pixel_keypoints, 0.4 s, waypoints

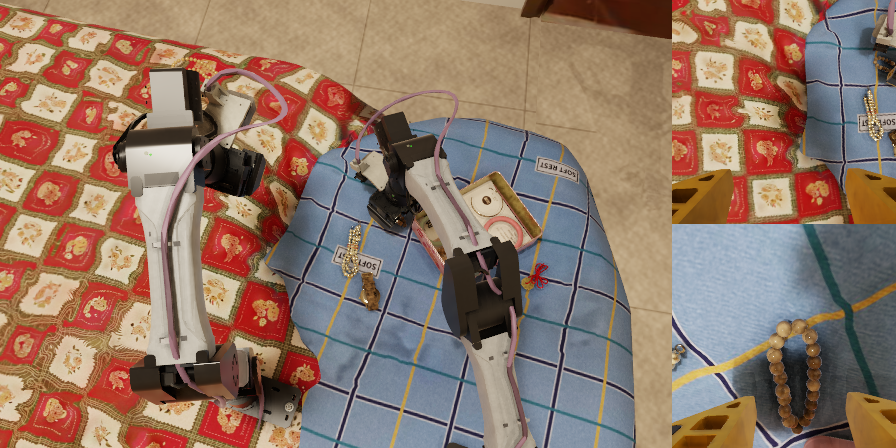R 111 -32 1134, -6 30 95, 69 -67 26, 47. L -153 -88 848, 17 -7 98, 94 31 -14, 58. Camera 1070, 0 -39 -92

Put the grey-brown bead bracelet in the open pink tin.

R564452521542503519566465520 L363406500419421501372398500
